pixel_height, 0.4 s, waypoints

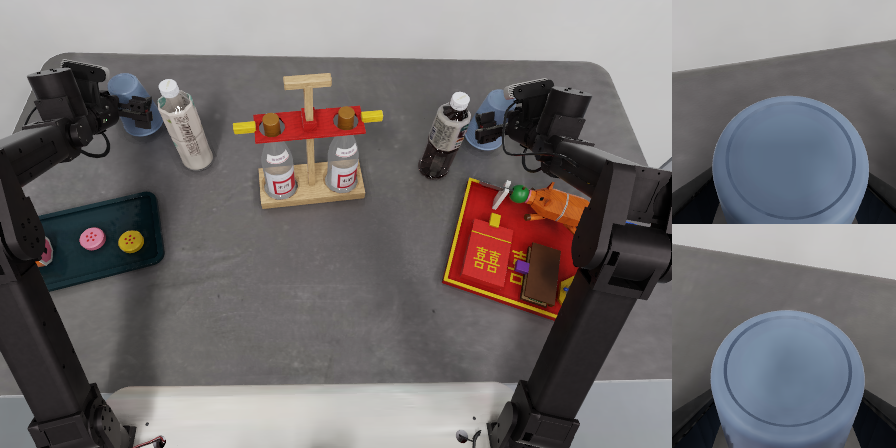R 346 660 603, -24 52 82, 96 0 28, 68. L -390 655 617, 19 50 84, 98 0 -22, 69. Camera 747, 3 89 46, 100 -3 0

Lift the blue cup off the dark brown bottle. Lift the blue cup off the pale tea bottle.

R495112088502500500459 L132099091501500500460
